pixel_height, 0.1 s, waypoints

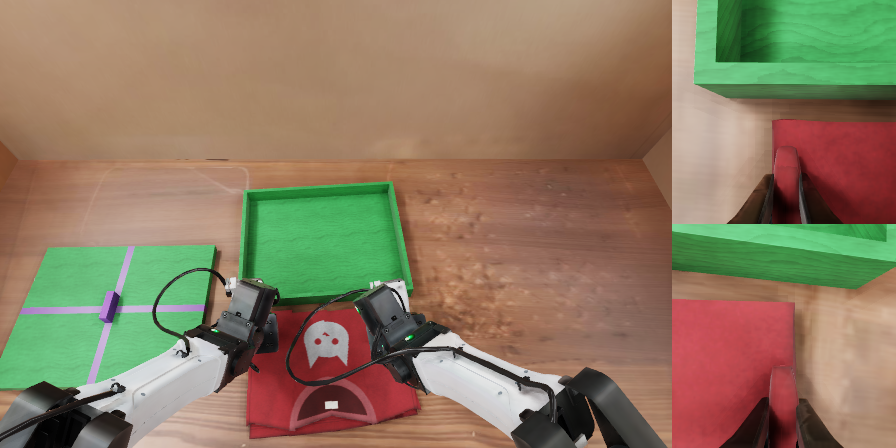R 114 756 261, 9 87 49, 98 -17 12, 11. L -156 760 265, -5 88 48, 100 0 10, 12. Camera 783, 0 83 55, 100 0 0

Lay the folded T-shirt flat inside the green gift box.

R396328028499500500489 L256326025501501500488
